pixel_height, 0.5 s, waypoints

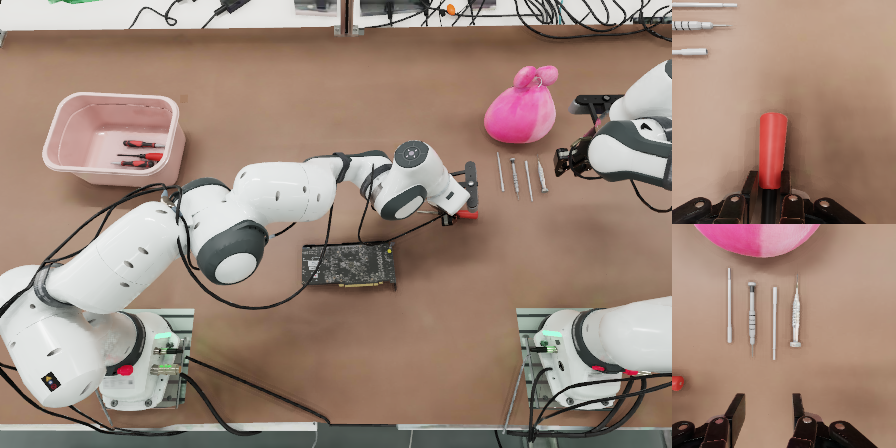R 549 868 425, 0 100 1, 100 0 1, 39. L 317 1036 382, 49 87 -4, -7 -1 -100, 18. Camera 1051, -1 95 32, 100 1 0

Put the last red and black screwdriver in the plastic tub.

R569172183500500500499 L454213010501500500482
